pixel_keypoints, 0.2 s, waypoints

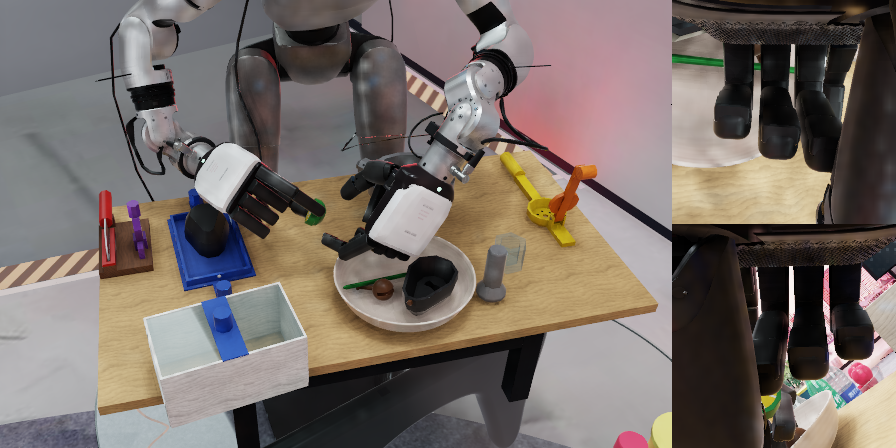R -32 -17 1006, 89 40 23, 23 6 -97, 37, tips 6 83 207, -10 172 199, -14 78 131, -32 79 122, -51 87 115. L 6 -12 1023, -83 -22 52, 37 -91 21, 54, tips -53 -82 192, -71 -187 184, -50 -79 119, -66 -78 108, -83 -83 96. Camera 874, 0 -79 -62

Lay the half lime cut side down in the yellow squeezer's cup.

R399428506475478506483481511t500500500i500500500m500500500 L580516500515448501493527499t500499500i500500500m500500500
